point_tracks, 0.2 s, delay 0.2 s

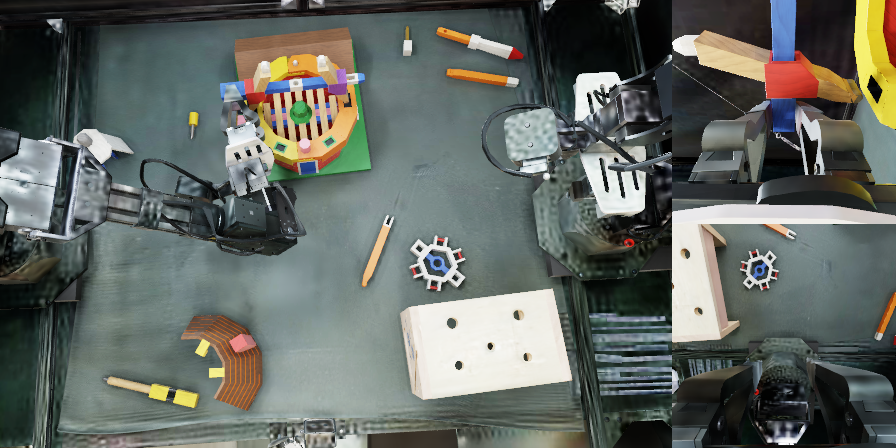R 280 -60 651, -4 23 97, -6 -97 23, 40. L -149 -184 783, -36 -91 19, -1 21 98, 17. Camera 901, 0 -23 -97
0: (625.8, 135.0, 0.535)
1: (573.7, 197.9, 0.645)
2: (566.0, 150.2, 0.658)
10: (260.5, 170.5, 0.760)
11: (235.0, 101.6, 0.801)
12: (230.6, 90.2, 0.765)

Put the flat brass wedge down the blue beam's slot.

0: (617.1, 136.5, 0.538)
1: (570.3, 199.0, 0.648)
2: (562.7, 151.2, 0.662)
10: (262.4, 171.6, 0.765)
11: (236.0, 100.6, 0.798)
12: (233.7, 94.5, 0.779)
